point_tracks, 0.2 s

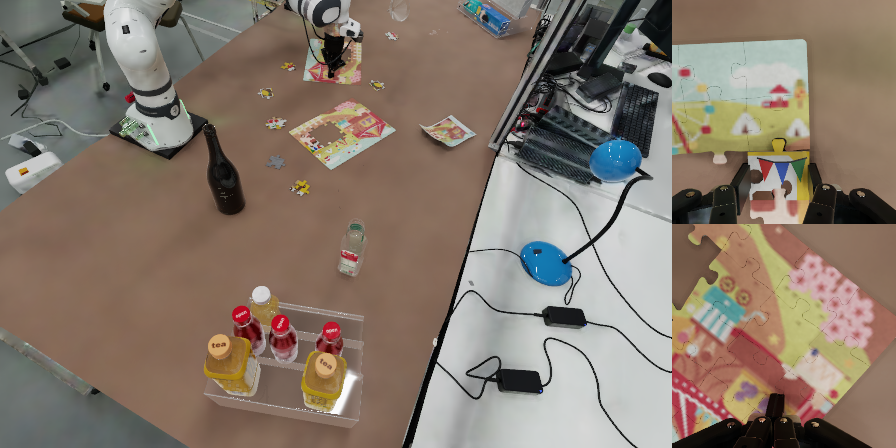R -19 -603 1449, -8 54 84, 59 70 -40, 0. L -3 -807 1593, -6 57 82, 7 -82 57, 51. Camera 873, 6 -56 -82
0: (333.5, 45.6, 1.349)
1: (329.7, 72.7, 1.453)
2: (332.7, 75.4, 1.445)
10: (337.2, 12.9, 1.495)
11: (336.0, 37.2, 1.614)
12: (334.8, 45.7, 1.573)

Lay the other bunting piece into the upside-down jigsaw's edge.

0: (332.1, 49.4, 1.357)
1: (328.8, 76.5, 1.461)
2: (331.7, 79.1, 1.452)
10: (337.5, 13.2, 1.495)
11: (336.2, 38.0, 1.612)
12: (335.1, 45.4, 1.576)
